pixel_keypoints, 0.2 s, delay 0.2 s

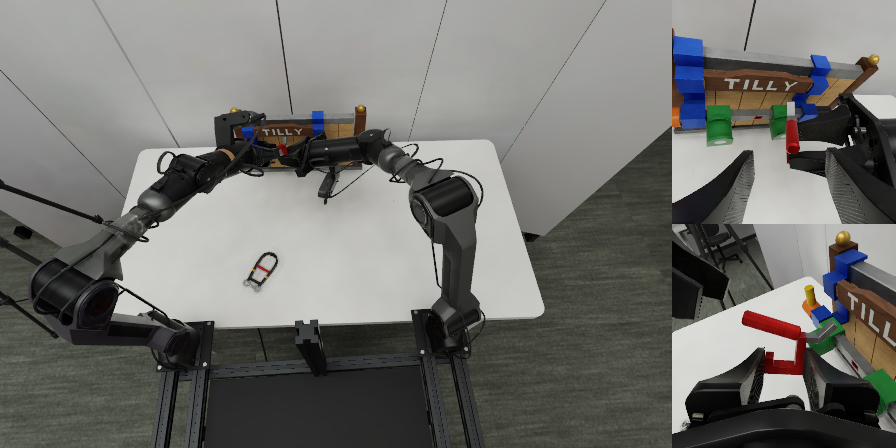R -122 -170 894, -91 1 41, 29 -70 65, 32. L -169 -170 821, 37 -36 85, 92 -1 -40, 49. Camera 936, 0 -47 -88

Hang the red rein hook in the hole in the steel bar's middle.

R494389494449399504452393480 L395407500441388498414392502
